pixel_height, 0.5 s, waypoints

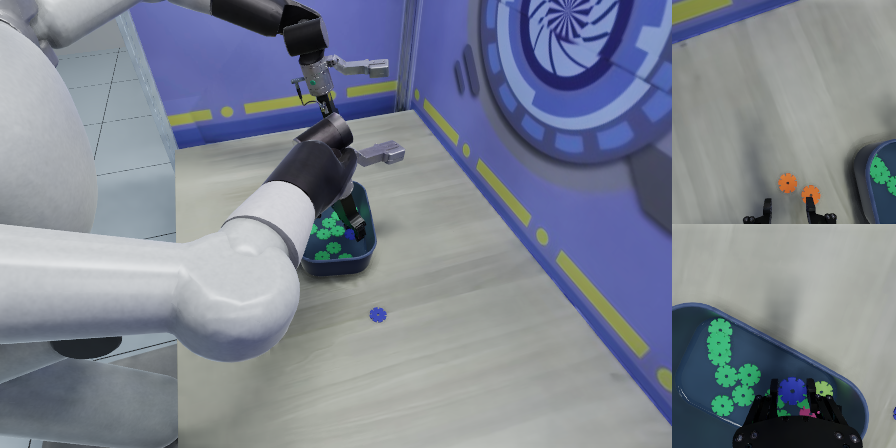R 22 621 598, 21 96 15, 56 1 -83, 32. L -8 575 864, 25 97 -2, -6 0 -100, 40. Camera 681, -2 71 70, 100 2 0

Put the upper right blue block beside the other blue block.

R363228099500492500497 L338140106500500500501
